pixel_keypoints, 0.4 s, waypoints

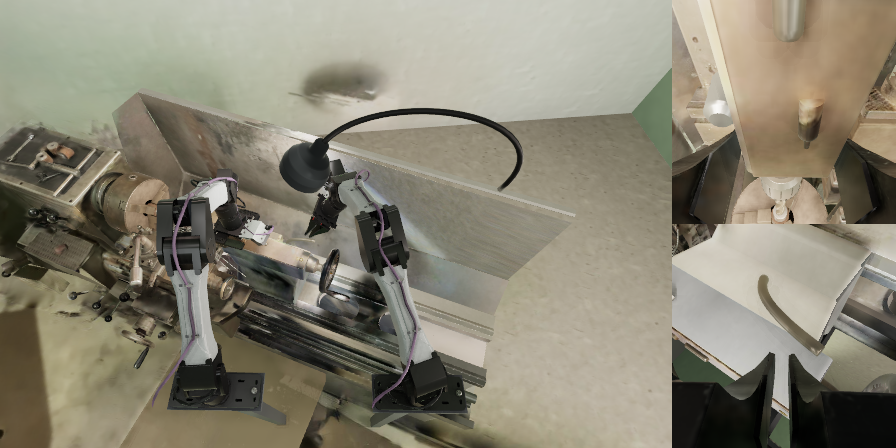R -80 23 1143, -55 44 71, 80 51 31, 11. L -324 34 1141, 4 54 84, -33 80 -50, 72. Camera 925, 0 -51 -86

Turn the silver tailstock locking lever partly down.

R492487507468510507474516504 L378484507385529513395502503
